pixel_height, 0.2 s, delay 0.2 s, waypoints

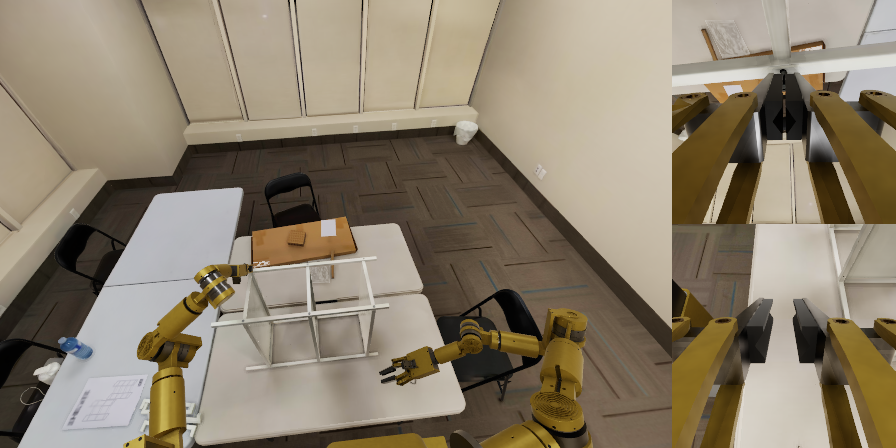R 165 1210 350, -71 70 -6, -9 -1 100, 17. L -385 945 692, 0 78 63, -100 0 0, 2. Camera 1480, -2 71 71, 100 2 0

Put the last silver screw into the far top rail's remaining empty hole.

R385377270500500500501 L249268532500500499498
